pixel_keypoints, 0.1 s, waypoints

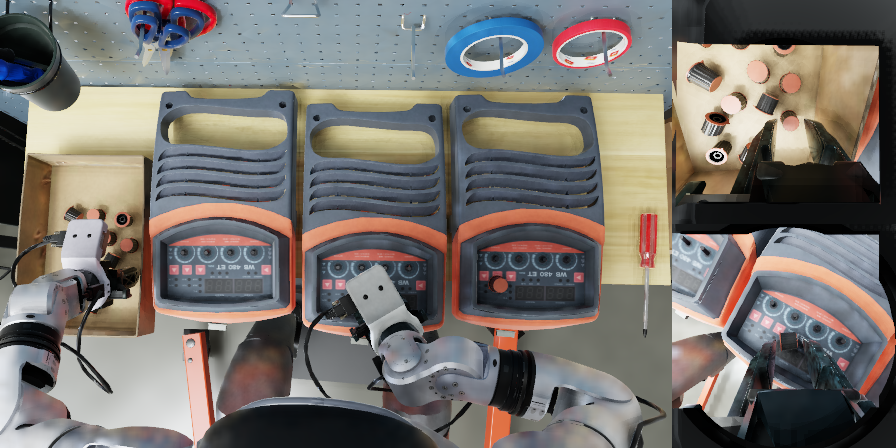R 46 95 756, -26 -40 88, 86 -50 3, 31. L -312 74 829, 13 -8 99, 99 -2 -13, 32. Camera 855, -2 -10 -99

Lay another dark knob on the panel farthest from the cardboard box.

R566677513515615510551583511 L246597511307575510277576509
